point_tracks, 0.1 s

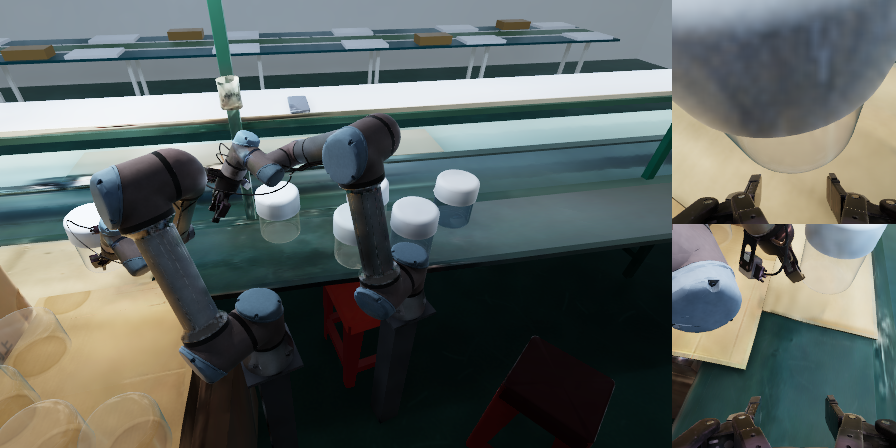R -424 -32 1301, -48 76 44, -36 -63 69, 60. L -772 139 1305, -45 47 76, 77 -24 60, 60. Camera 969, 0 -79 -61
0: (226.4, 187.0, 1.249)
1: (215.8, 221.9, 1.274)
2: (212.6, 207.8, 1.329)
10: (114.8, 249.6, 1.214)
11: (127.4, 260.5, 1.329)
12: (101.8, 267.4, 1.281)

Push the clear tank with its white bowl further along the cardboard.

0: (230.5, 186.2, 1.246)
1: (219.8, 221.0, 1.271)
2: (216.4, 207.1, 1.326)
10: (118.0, 246.3, 1.222)
11: (128.4, 257.8, 1.336)
12: (103.4, 265.6, 1.284)
